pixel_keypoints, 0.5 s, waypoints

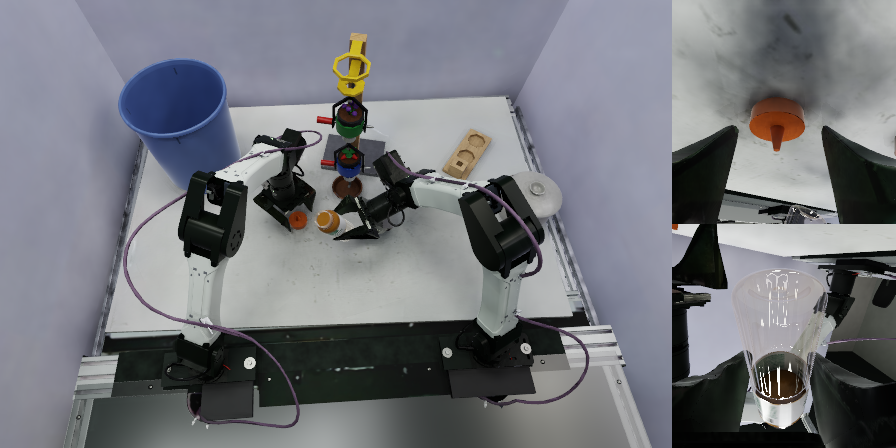R -3 9 940, -84 46 28, 39 88 -29, 51. L -103 -17 1070, 1 47 88, 68 -65 34, 74. Camera 957, 0 -47 -88

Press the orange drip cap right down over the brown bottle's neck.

R543469500496497494501514506 L457456507475474508447511505
